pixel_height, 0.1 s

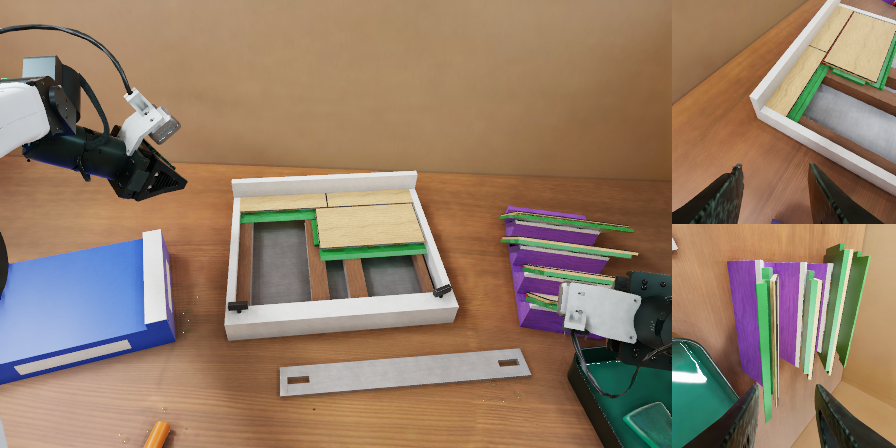R 372 466 343, 12 69 71, 10 -72 68, 39. L -237 432 549, 60 65 46, 60 0 -80, 40. Camera 590, 2 69 72, 100 -3 0

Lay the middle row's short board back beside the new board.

R612313110496501501499 L173174161501501499499
